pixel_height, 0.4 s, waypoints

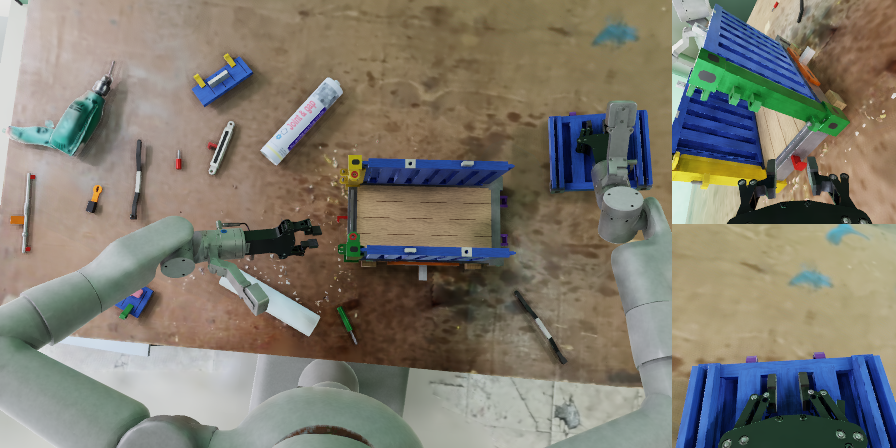R 523 1047 318, 18 59 78, 96 -28 -2, 22. L -48 1043 97, 94 33 12, -21 79 -58, 31. Camera 1150, 0 99 12, 100 0 0

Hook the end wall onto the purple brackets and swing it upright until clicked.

R593152118466455492478 L312238106500500500501
